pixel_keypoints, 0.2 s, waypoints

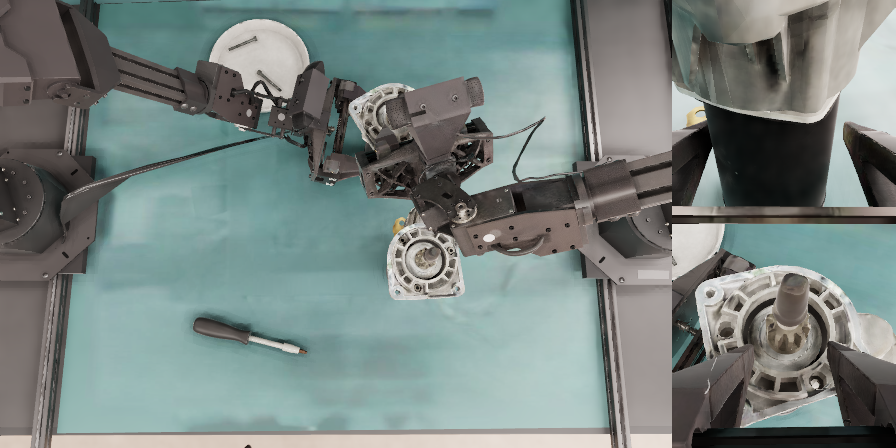R 86 -124 646, -21 -62 75, 96 -28 3, 39. L 73 -121 763, 97 21 13, -18 96 -20, 69. Camera 799, 2 -19 -98

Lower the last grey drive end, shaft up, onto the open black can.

R619455443555382450604359452 L468348497542419496552333497
